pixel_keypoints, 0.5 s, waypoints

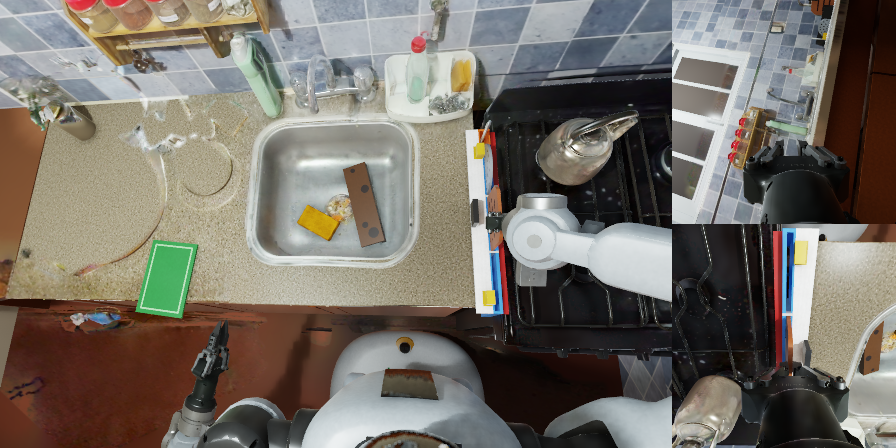R 344 -14 866, 16 -11 98, -99 1 16, 7. L -261 234 946, 27 -96 2, 39 13 91, 22. Camera 1363, -16 -27 -95

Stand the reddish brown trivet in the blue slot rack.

R674504532664495528655495527 L351736509369658525357659518
